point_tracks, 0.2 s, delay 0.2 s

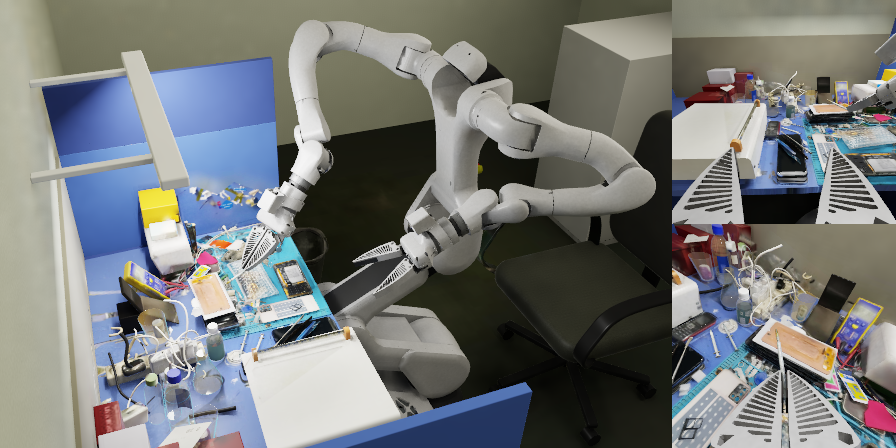R -231 107 1830, -53 85 0, -77 -48 42, 4. L 76 130 1699, -86 50 -4, -34 -52 78, 119. Camera 1228, 0 -83 -56
0: (271.8, 226.2, 1.830)
1: (250.5, 267.7, 1.825)
2: (243.8, 262.9, 1.835)
10: (410.2, 252.9, 1.703)
11: (357.0, 261.7, 1.753)
12: (378.4, 295.1, 1.644)

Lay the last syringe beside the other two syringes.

0: (277.0, 258.4, 1.739)
1: (260.9, 305.0, 1.723)
2: (253.6, 301.8, 1.726)
